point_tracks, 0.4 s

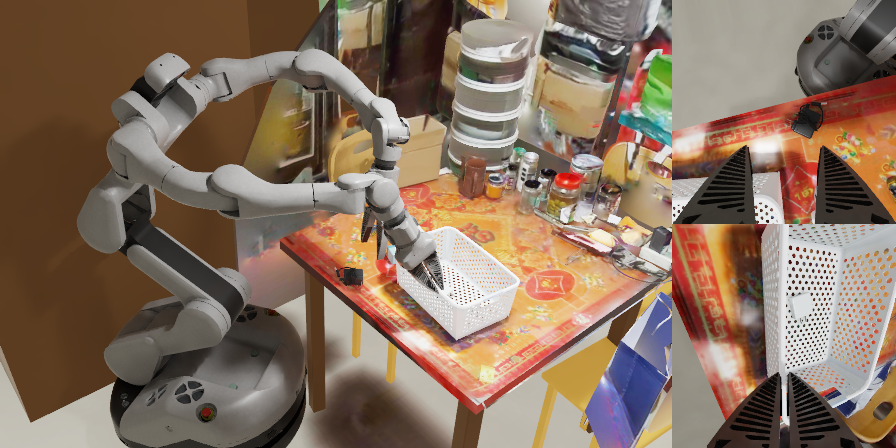R 259 161 1718, 49 72 49, 78 -62 13, 8. L 101 62 1856, -10 89 44, -40 -44 80, 89. Camera 1236, 0 -83 -56
0: (416.9, 254.1, 1.659)
1: (432.9, 290.2, 1.716)
2: (441.1, 283.4, 1.720)
10: (378.3, 207.4, 1.803)
11: (364.1, 237.5, 1.900)
12: (381.6, 256.1, 1.812)

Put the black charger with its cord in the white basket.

0: (416.9, 254.2, 1.659)
1: (434.1, 289.3, 1.717)
2: (440.0, 284.4, 1.719)
10: (367.9, 225.7, 1.825)
11: (360.7, 249.7, 1.937)
12: (365.0, 273.2, 1.844)
